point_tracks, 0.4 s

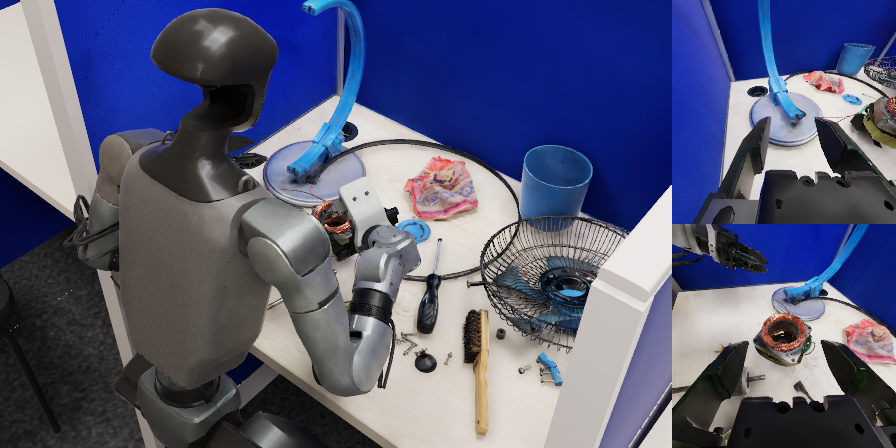R 17 -2 1306, -40 -25 88, 88 -38 29, 81. L -141 -126 1450, 84 -13 52, 49 58 -65, 50. Camera 992, 0 -74 -67
0: (381.2, 243.6, 1.201)
1: (318.4, 235.2, 1.292)
2: (375.0, 210.5, 1.321)
10: (189.8, 157.3, 1.388)
11: (263.2, 161.8, 1.428)
12: (246.1, 140.8, 1.473)

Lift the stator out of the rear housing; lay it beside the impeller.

0: (374.7, 238.8, 1.219)
1: (313.2, 231.0, 1.310)
2: (369.4, 206.3, 1.339)
10: (189.8, 157.4, 1.388)
11: (263.2, 161.8, 1.428)
12: (245.8, 140.7, 1.473)
